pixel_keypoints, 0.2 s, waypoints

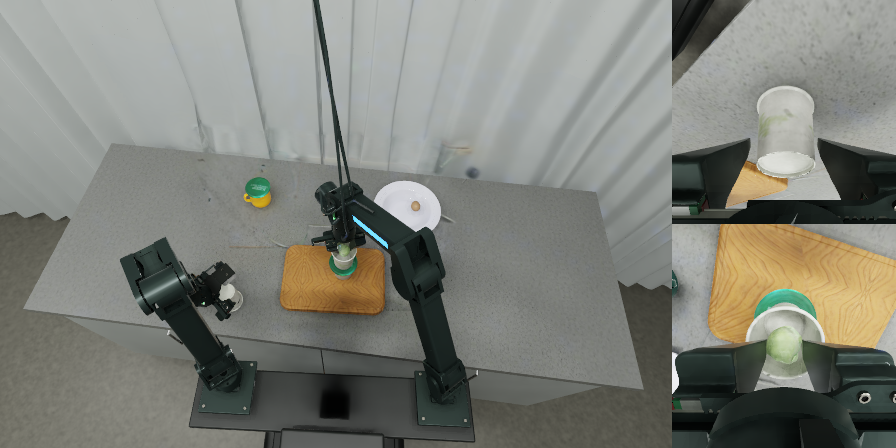R 23 71 1106, 1 53 85, -97 19 -11, 32. L -322 210 1161, 34 16 93, -70 -62 36, 69. Camera 1169, 0 -50 -87

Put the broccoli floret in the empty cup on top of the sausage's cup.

R509507510515538509500543510 L363609501381594500398622503
